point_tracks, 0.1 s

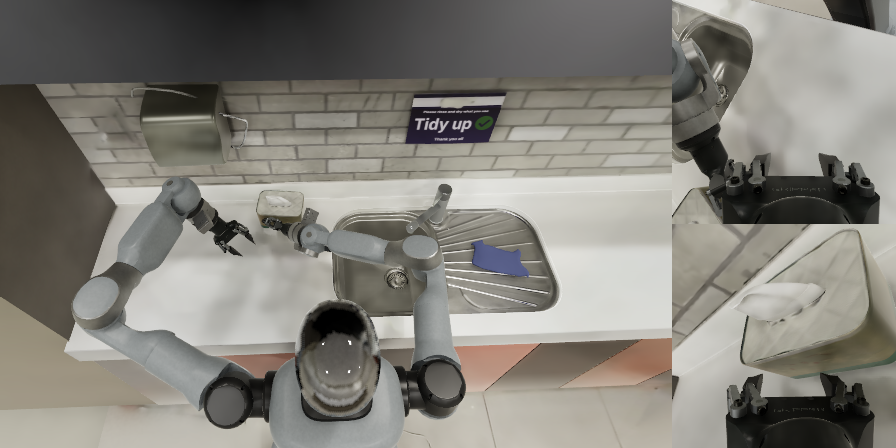R -244 0 1499, -60 -15 78, 70 37 61, 70. L -289 81 1309, 48 53 70, -75 66 1, 57. Camera 1281, 1 -57 -82
0: (287.1, 229.2, 1.405)
1: (261.0, 219.5, 1.472)
2: (280.1, 228.4, 1.527)
10: (222.5, 229.8, 1.225)
11: (238.5, 256.7, 1.310)
12: (256.3, 241.0, 1.309)

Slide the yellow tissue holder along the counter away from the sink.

0: (287.2, 227.6, 1.409)
1: (261.1, 217.9, 1.476)
2: (280.2, 227.0, 1.531)
10: (222.5, 229.8, 1.225)
11: (238.6, 256.7, 1.310)
12: (256.2, 241.1, 1.309)
